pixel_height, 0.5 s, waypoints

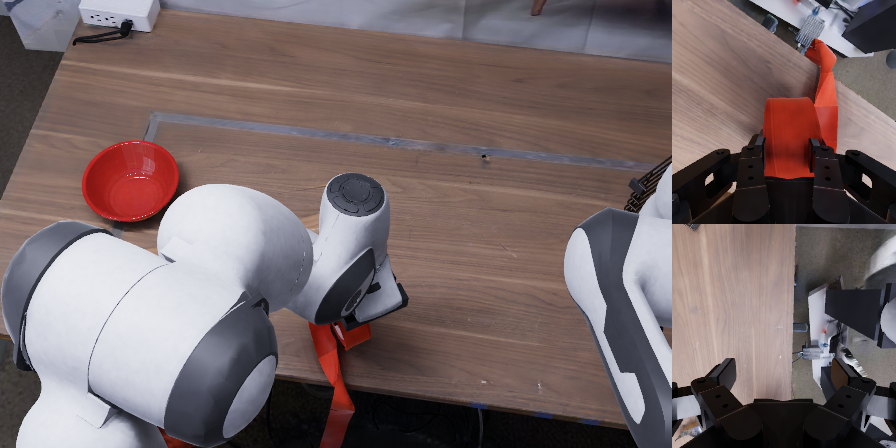R 345 926 424, -3 100 -1, -14 -1 -99, 85. L 21 1150 525, -1 100 0, -91 -1 -42, 31. Camera 1241, 0 86 51, 100 0 0

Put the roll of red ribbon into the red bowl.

L309258189500502499469
